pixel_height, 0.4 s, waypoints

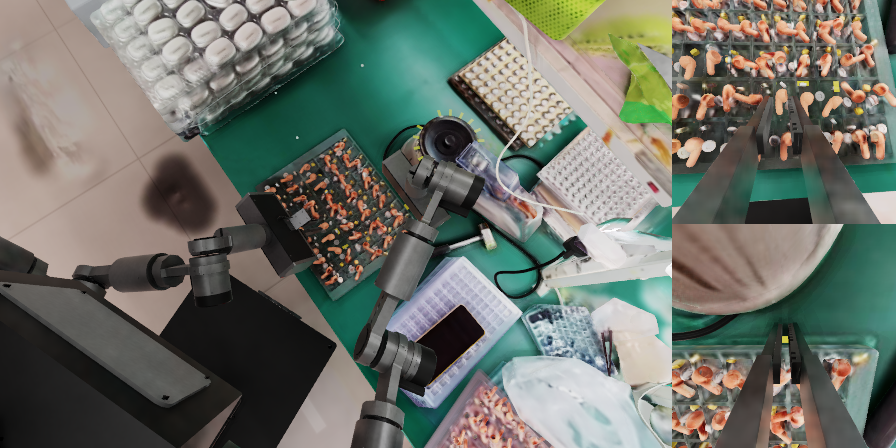R 170 888 247, 12 99 11, 56 2 -83, 6. L -46 844 185, 48 83 27, 56 -5 -83, 14. Base. Camera 903, 0 98 22, 100 0 0

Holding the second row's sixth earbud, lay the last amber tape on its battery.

R412205014500500500499 L315226058500500500499 B500500500
